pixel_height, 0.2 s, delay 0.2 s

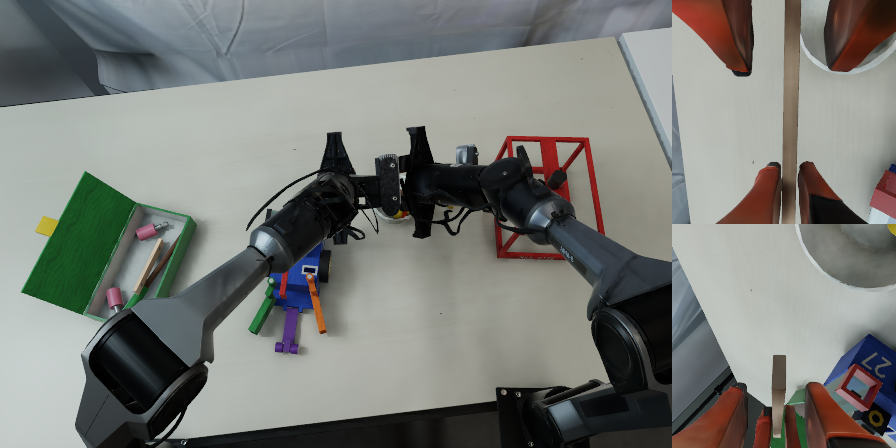R 54 713 373, -65 65 41, 6 58 -81, 22. L -16 720 372, 8 82 57, 5 57 -82, 5. Camera 867, -3 92 39, 100 4 0

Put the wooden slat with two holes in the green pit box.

R403182173499501500501 L311181160497485496495
